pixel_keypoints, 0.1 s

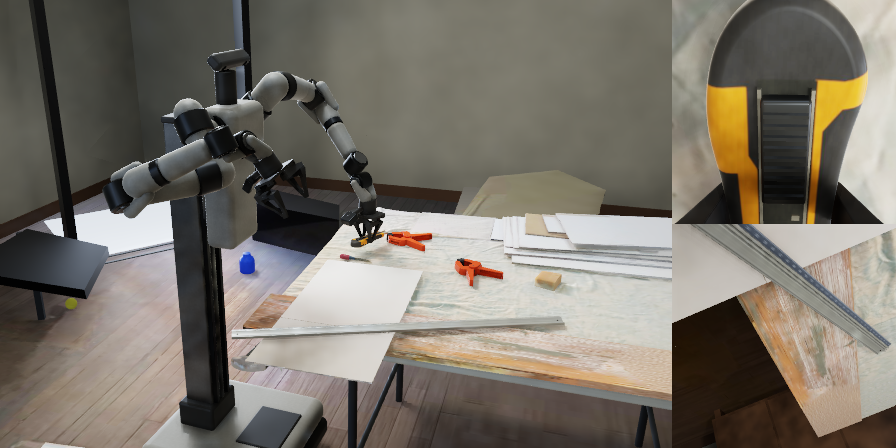R -101 -50 1606, 54 80 27, 50 -56 66, 89. L 102 46 2188, 0 94 35, -72 -24 65, 35. Camera 836, 0 -94 -34

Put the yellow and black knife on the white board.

R439431488454508512482465489 L529466480527518475531520485
